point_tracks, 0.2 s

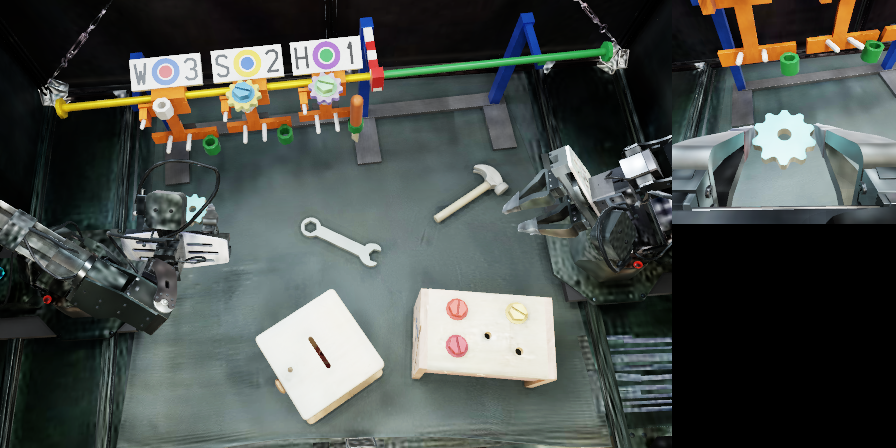R 260 -9 798, -76 36 54, 63 62 48, 37. L -228 -23 886, 3 -64 77, 100 5 0, 50. Camera 1003, -2 -37 -93
0: (604.6, 184.6, 0.733)
1: (509.0, 205.1, 0.784)
2: (527.8, 230.0, 0.811)
10: (172.9, 261.8, 0.794)
11: (214.2, 210.3, 0.886)
12: (169.9, 208.1, 0.886)

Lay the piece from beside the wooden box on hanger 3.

0: (602.9, 185.0, 0.733)
1: (507.7, 206.2, 0.785)
2: (527.1, 231.1, 0.812)
10: (163.2, 220.2, 0.759)
11: (193.7, 169.3, 0.850)
12: (174.0, 169.0, 0.850)
